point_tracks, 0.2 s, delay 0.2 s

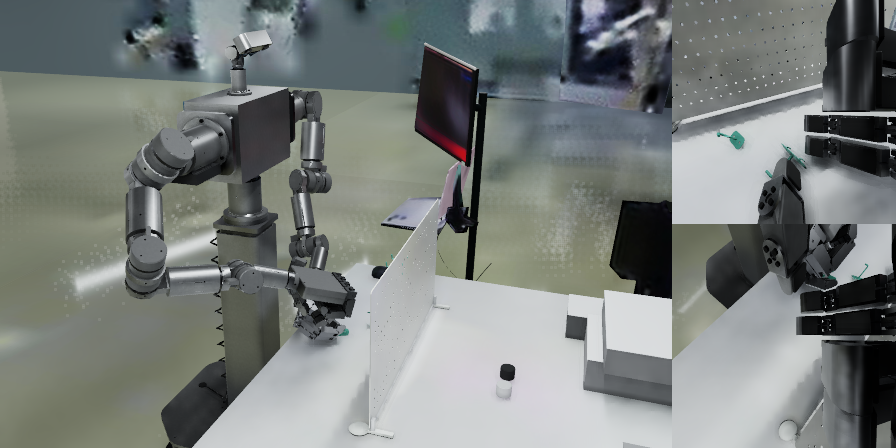R -64 248 1786, -28 86 42, -88 -41 25, 18, tips -109 -55 139, -104 -73 136, -81 -90 136, -51 -80 42, -35 -101 42. L 3 317 2008, 86 48 16, 11 13 -99, 34, tips -108 58 140, -111 90 139, -90 110 141, -46 83 42, -29 104 40. Camera 1015, 0 -94 -34
0: (324.5, 278.8, 1.736)
1: (318.6, 318.5, 1.782)
2: (306.3, 312.3, 1.791)
3: (-0.109, -0.055, 0.139)
4: (-0.104, -0.073, 0.136)
5: (-0.081, -0.090, 0.136)
6: (-0.051, -0.080, 0.042)
7: (-0.035, -0.101, 0.042)
10: (302.8, 309.7, 1.989)
11: (338.0, 330.4, 1.982)
12: (336.0, 325.4, 2.034)
13: (-0.108, 0.058, 0.140)
14: (-0.111, 0.090, 0.139)
15: (-0.090, 0.110, 0.141)
16: (-0.046, 0.083, 0.042)
17: (-0.029, 0.104, 0.040)

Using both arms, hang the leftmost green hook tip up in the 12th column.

0: (324.9, 277.7, 1.736)
1: (319.0, 317.2, 1.783)
2: (307.2, 311.3, 1.792)
3: (-0.109, -0.056, 0.139)
7: (-0.035, -0.101, 0.041)
10: (303.3, 311.0, 1.990)
11: (338.5, 331.4, 1.985)
12: (336.7, 326.9, 2.033)
16: (-0.047, 0.084, 0.041)
